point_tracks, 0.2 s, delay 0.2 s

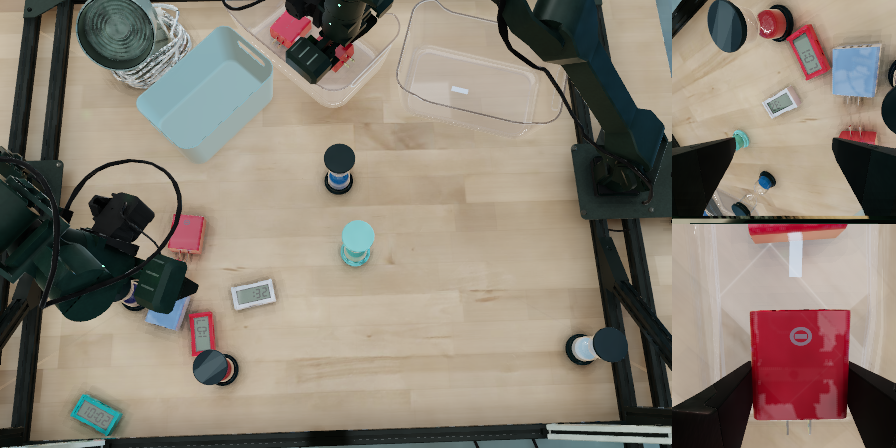R 1 -280 964, -9 18 98, 66 -73 20, 48. L -218 73 773, 53 26 81, -79 -20 58, 80. Camera 909, 1 -27 -96
0: (344.4, 12.1, 0.846)
1: (322.6, 65.7, 0.957)
2: (350.1, 37.8, 0.970)
10: (89.0, 261.0, 0.676)
11: (145.3, 270.6, 0.802)
12: (193.7, 290.0, 0.744)

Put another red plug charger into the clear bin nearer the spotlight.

0: (343.7, 12.7, 0.848)
1: (319.3, 69.1, 0.957)
2: (352.5, 35.4, 0.974)
10: (88.9, 261.1, 0.675)
11: (145.2, 270.7, 0.802)
12: (193.6, 290.2, 0.744)
